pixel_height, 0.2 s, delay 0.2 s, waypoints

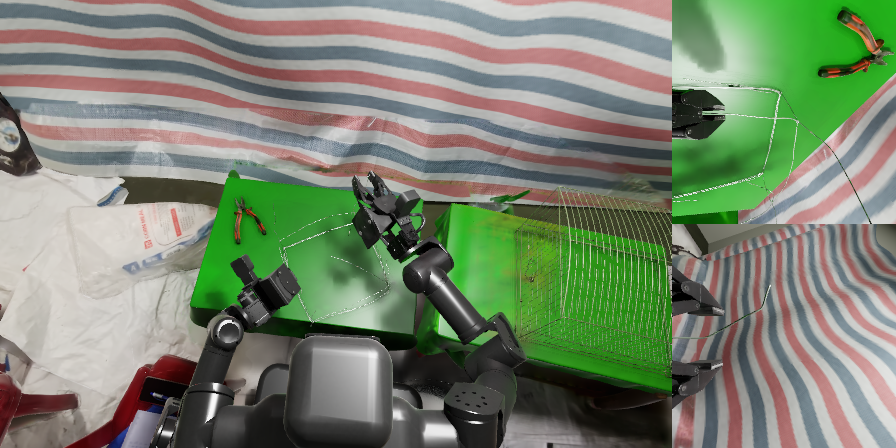R 81 1025 622, -46 -5 89, 84 31 45, 45. L -138 1259 427, 30 68 67, 78 -58 24, 4. Camera 1340, 1 90 43, 100 -1 0

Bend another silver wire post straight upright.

R364188297522505513455 L288274081499500500496
